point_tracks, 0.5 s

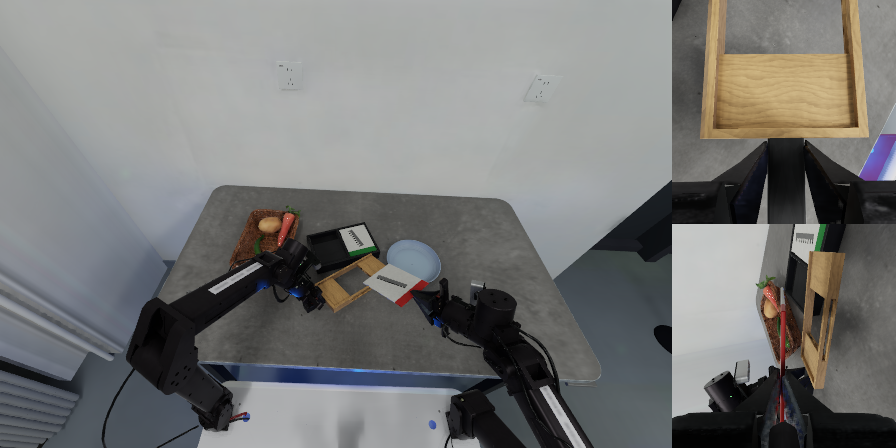R 191 170 661, -61 -26 75, 19 87 46, 3. L -50 215 792, 51 52 68, 56 41 -72, 26. Camera 851, 3 -67 -74
0: (462.3, 320.6, 0.571)
1: (414.7, 290.8, 0.656)
2: (415.2, 297.8, 0.666)
10: (293.4, 282.7, 0.710)
11: (323.0, 303.2, 0.775)
12: (314.9, 293.6, 0.808)

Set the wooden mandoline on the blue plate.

0: (459.5, 323.9, 0.583)
1: (413.1, 294.8, 0.668)
2: (413.6, 300.8, 0.678)
10: (294.2, 268.6, 0.719)
11: (323.6, 289.0, 0.784)
12: (320.3, 285.5, 0.800)
